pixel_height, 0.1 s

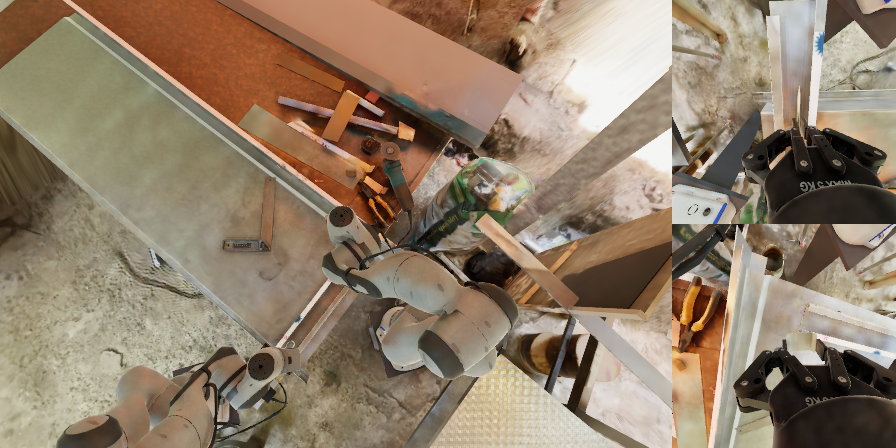R 28 1317 264, 5 99 -11, -38 -8 -92, 53. L -197 1385 -92, 0 100 0, -78 0 63, 10. Camera 1450, 0 96 27, 100 0 0

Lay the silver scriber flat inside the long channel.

R338269125502512500460 L281357065500500500490
